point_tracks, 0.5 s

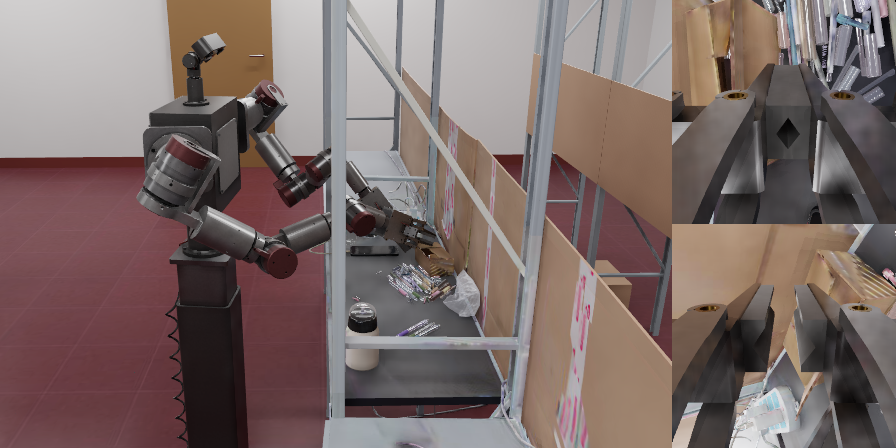R 272 43 1984, 71 25 66, -34 94 1, 12. L 209 69 2062, 60 79 15, -80 60 3, 0. Camera 855, 0 -94 -34
0: (402.5, 228.7, 1.904)
1: (430.8, 233.6, 1.983)
2: (427.1, 243.8, 1.984)
10: (381.7, 215.4, 2.044)
11: (402.1, 248.5, 2.062)
12: (407.4, 244.6, 2.061)

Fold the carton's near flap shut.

0: (402.9, 228.0, 1.904)
1: (431.3, 232.7, 1.983)
2: (427.5, 243.4, 1.983)
10: (388.6, 213.9, 2.049)
11: (408.7, 247.1, 2.067)
12: (414.0, 243.2, 2.067)
